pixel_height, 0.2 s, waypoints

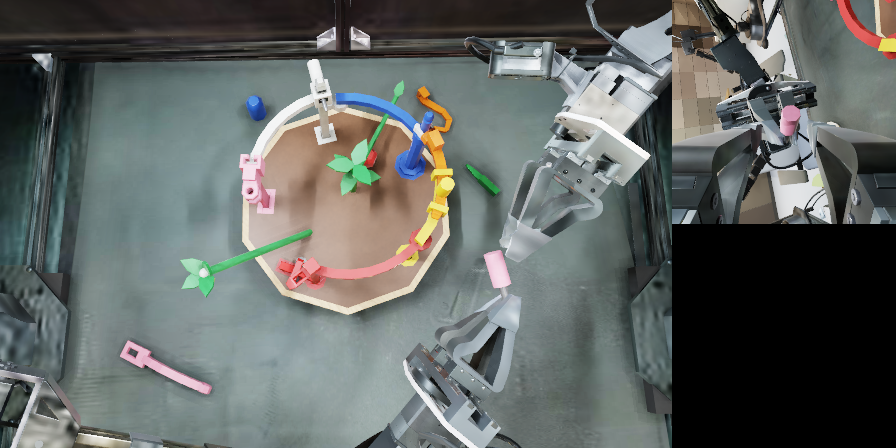R 147 440 82, -59 42 -69, 21 91 37, 34. L 146 464 28, 66 -13 74, 10 -96 -26, 5. Camera 718, -1 98 22, 100 1 0

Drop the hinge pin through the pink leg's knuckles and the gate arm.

R508246274498501499501 L509306254500500500495
